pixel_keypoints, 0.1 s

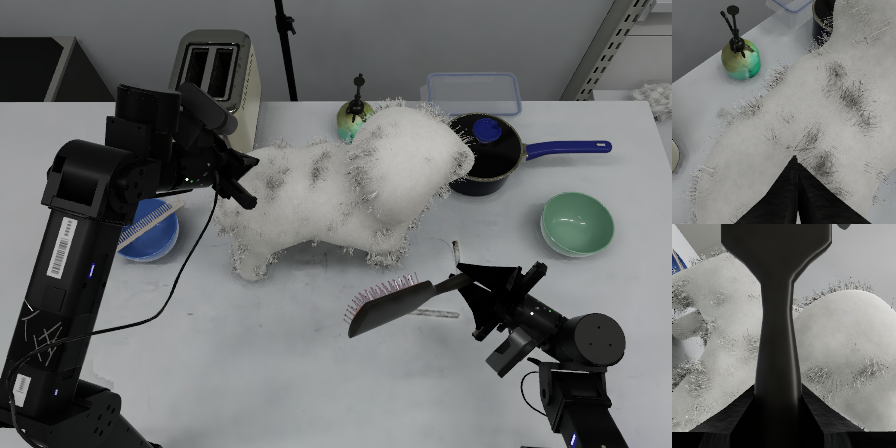R 180 72 711, -83 -53 17, 31 -69 -65, 23. L -120 -84 687, 55 -13 83, 69 62 -36, 0. Camera 895, -3 -45 -89

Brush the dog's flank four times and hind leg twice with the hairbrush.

R715649514642576521647566538 L356405540423411538414398537
